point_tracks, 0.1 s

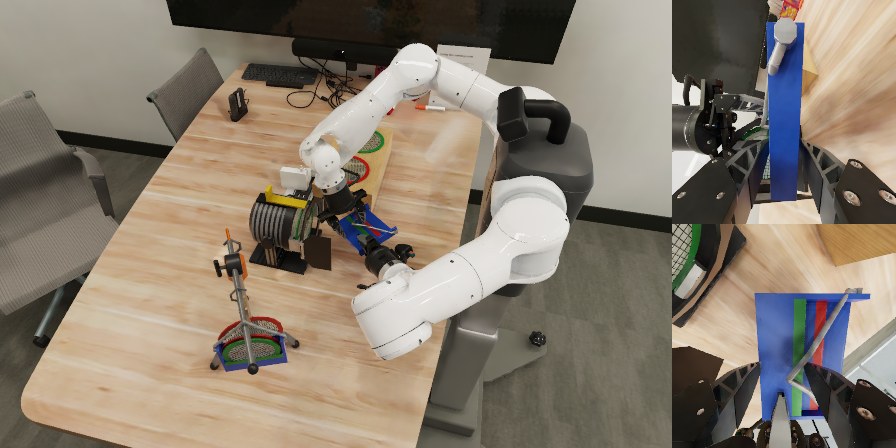R 48 19 1259, 34 74 58, 85 -51 15, 54. L 69 52 1236, -41 -43 80, 35 74 57, 33. Camera 1042, 0 -70 -71
0: (338.6, 197.4, 1.189)
1: (342.0, 237.6, 1.253)
2: (364.3, 223.9, 1.264)
10: (382.8, 265.1, 1.140)
11: (364.3, 249.7, 1.252)
12: (358.2, 235.9, 1.221)

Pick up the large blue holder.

0: (338.6, 197.3, 1.189)
1: (345.2, 235.5, 1.255)
2: (361.1, 225.8, 1.263)
10: (378.6, 260.5, 1.158)
11: (360.7, 246.0, 1.270)
12: (354.5, 231.8, 1.239)
